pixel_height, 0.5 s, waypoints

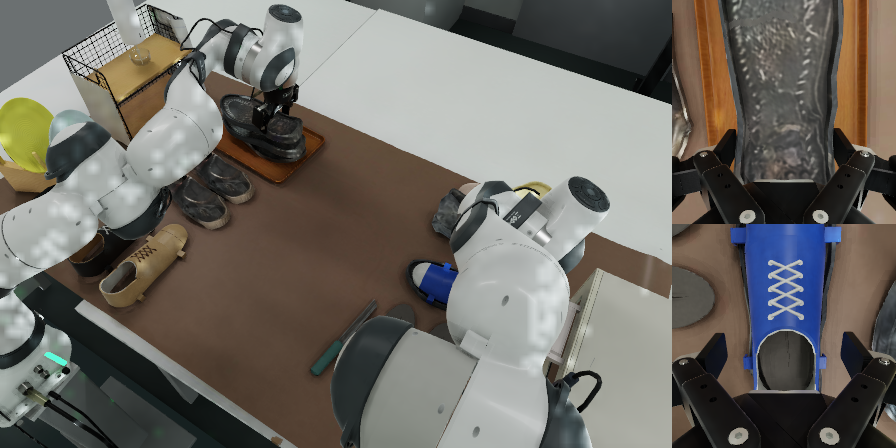R 319 870 497, -18 98 11, 51 0 86, 87. L -160 864 983, -17 98 13, 63 0 78, 84. Camera 965, 0 80 60, 100 -1 0

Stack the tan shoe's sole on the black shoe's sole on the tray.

R479292055500500499501 L276133070500500500460
